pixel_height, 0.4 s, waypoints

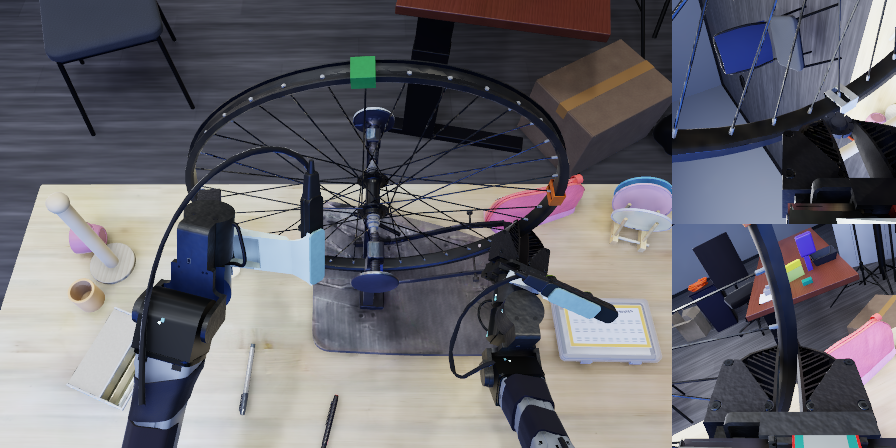R 302 845 451, 28 -3 96, 90 36 -25, 17. L -205 709 412, -18 52 84, -2 85 -53, 28. Camera 1117, -2 88 48, 100 3 0

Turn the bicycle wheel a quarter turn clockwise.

R518231262501503505496 L212211408500500500494
